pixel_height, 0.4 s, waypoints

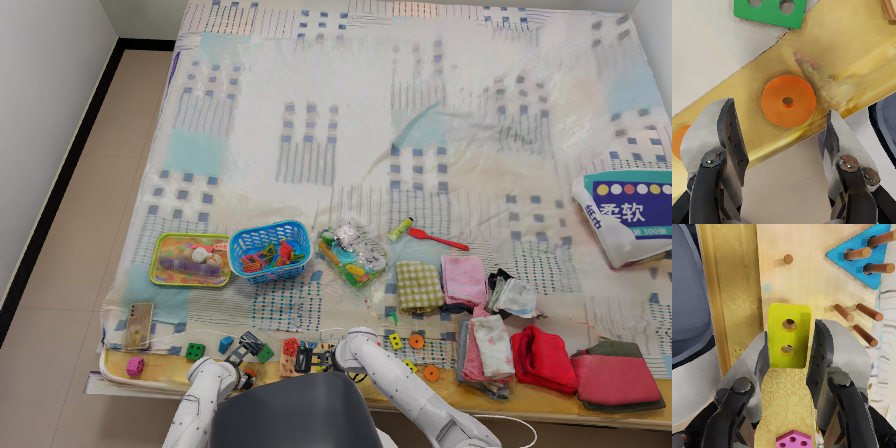R -26 1353 259, -39 92 3, 8 0 100, 27. L -262 1387 242, 17 96 23, 80 1 -60, 56. Camera 1428, 0 88 47, 100 0 0

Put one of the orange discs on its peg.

R325365072500491500493 L247376024499500500499
